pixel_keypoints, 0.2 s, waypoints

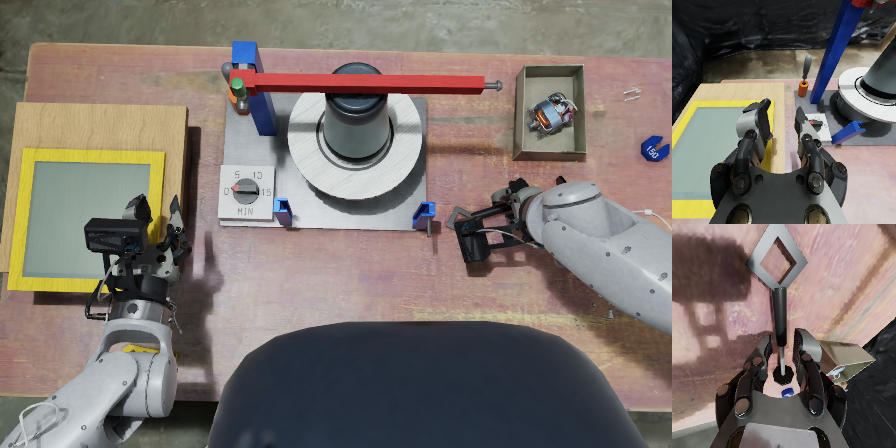R 290 -30 1064, -10 -12 99, -30 -94 -15, 28. L -243 -27 877, 3 -91 42, 100 3 -1, 30. Camera 1067, 0 -17 -98

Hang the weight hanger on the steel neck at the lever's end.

R699486504671483502668467506 L313593500346472500307470500
